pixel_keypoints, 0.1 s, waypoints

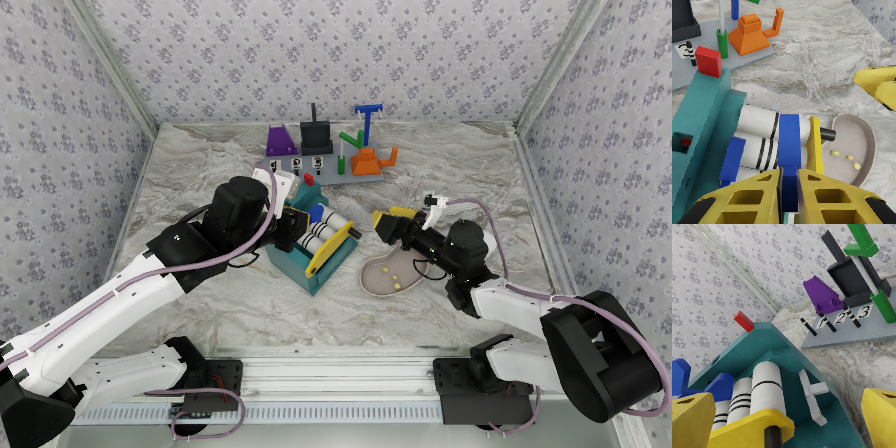R 109 -22 781, -72 -55 42, 57 -13 81, 74. L -68 -14 699, 55 -23 80, 83 29 -48, 6. Camera 855, -1 -50 -86

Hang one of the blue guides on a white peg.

R596550475542494458562487472 L417503480470487483461484481
